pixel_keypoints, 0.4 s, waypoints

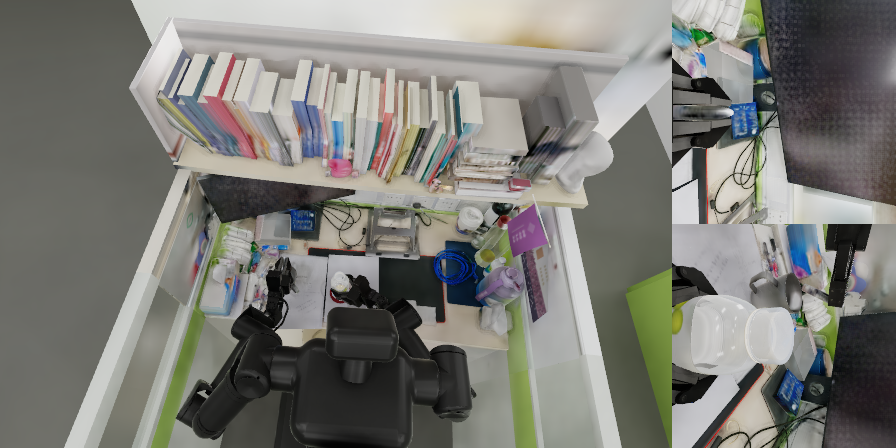R 9 233 1400, -76 -26 60, 57 -71 41, 61. L -190 141 1338, 9 -72 69, 100 9 -3, 15. Camera 1435, 2 -48 -88

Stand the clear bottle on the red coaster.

R527607500493607495510573505 L444601517452561516447560516
